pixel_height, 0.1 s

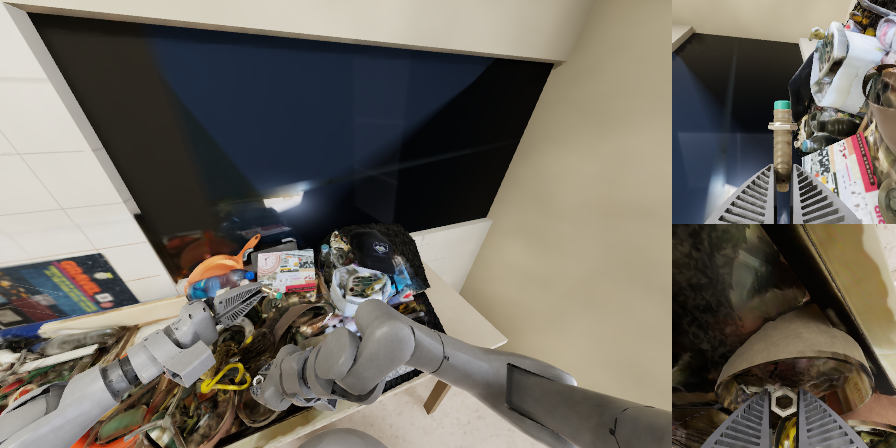R -188 568 213, -63 74 22, -28 4 -96, 23. L -207 405 353, 60 9 79, 0 99 -12, 13. Base. Camera 711, 0 50 86, 100 0 0

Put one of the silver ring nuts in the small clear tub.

R260381142500500500515 L258290306500500500487 B500500500
